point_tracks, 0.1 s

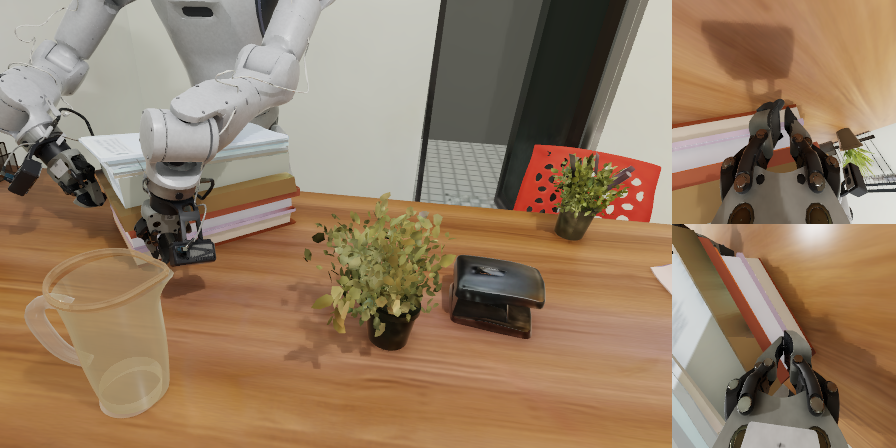R -485 -44 892, 62 78 13, -74 51 44, 0. L -323 55 791, -35 76 55, -78 9 -62, 0. Camera 498, 4 -87 -50
0: (57.7, 155.9, 0.876)
1: (101.3, 200.0, 0.887)
2: (96.4, 205.2, 0.896)
10: (167.2, 201.9, 0.726)
11: (152.4, 254.8, 0.785)
12: (163.8, 253.4, 0.798)

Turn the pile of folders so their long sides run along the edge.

0: (62.5, 155.5, 0.886)
1: (106.4, 198.6, 0.898)
2: (101.7, 203.8, 0.907)
10: (160.8, 197.5, 0.728)
11: (145.7, 249.2, 0.789)
12: (157.2, 248.0, 0.802)
